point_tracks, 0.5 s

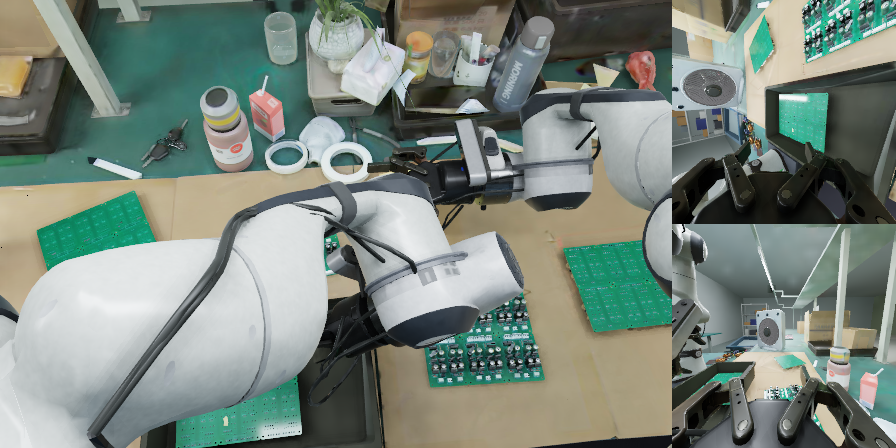R 60 -63 866, -100 5 -3, -6 -86 50, 75. L -65 189 756, -72 43 54, 68 29 68, 88. Camera 948, 0 -50 -87
0: (442.9, 183.0, 0.871)
1: (374.9, 210.5, 0.843)
2: (369.3, 164.0, 0.890)
10: (352.2, 326.9, 0.691)
11: (317.2, 357.3, 0.792)
12: (262.9, 348.5, 0.719)

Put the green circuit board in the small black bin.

done
